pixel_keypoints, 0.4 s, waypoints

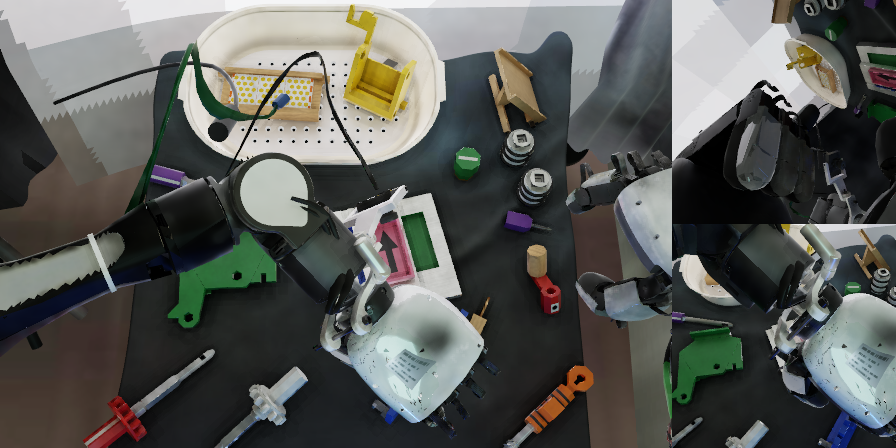R 229 17 692, -52 11 84, 15 99 -4, 53, tips 12 112 82, 15 33 88, 20 76 14, 36 76 4, 53 77 -6. L 57 141 713, -23 72 65, 84 49 -25, 27, tips 43 -96 61, 38 -43 64, 22 -65 6, 36 -66 -10, 51 -64 -22. Camera 843, -2 -37 -93

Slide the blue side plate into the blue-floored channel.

R867508500745472500758584500t500500500i500500500 L623624489591764495554722493t500500500i500500500
